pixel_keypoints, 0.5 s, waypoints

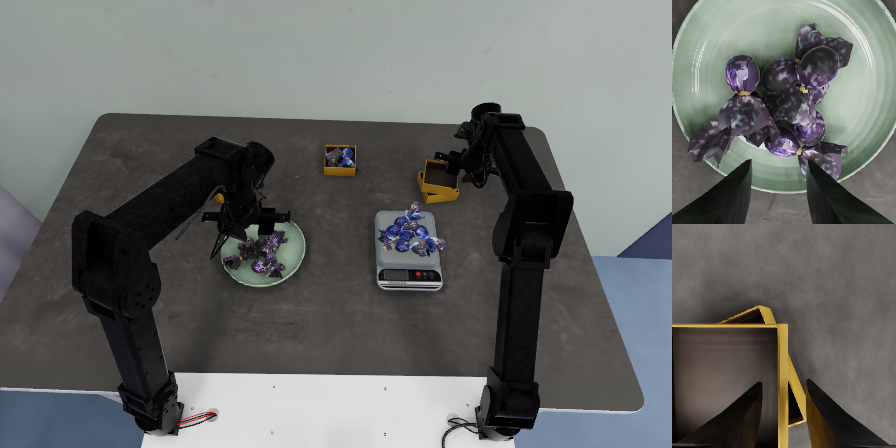R 311 -117 1001, -7 28 96, 96 27 -1, 25. L -177 30 841, 0 56 83, 100 2 -1, 32. Camera 827, 0 -55 -83

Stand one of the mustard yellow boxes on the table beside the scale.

R641401501618430501625433501 L411483503432529506411534499
